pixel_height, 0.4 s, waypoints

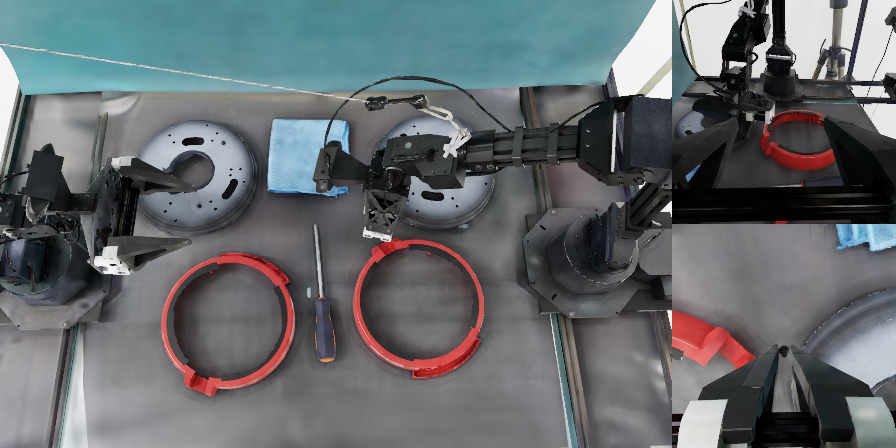R 88 891 351, -3 100 1, 22 0 98, 6. L -193 662 256, 100 -1 2, 1 -6 -100, 69. Camera 958, 1 94 34, 100 -1 0

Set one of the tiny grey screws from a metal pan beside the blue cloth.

R366221026499497498494 L184214296500500500500
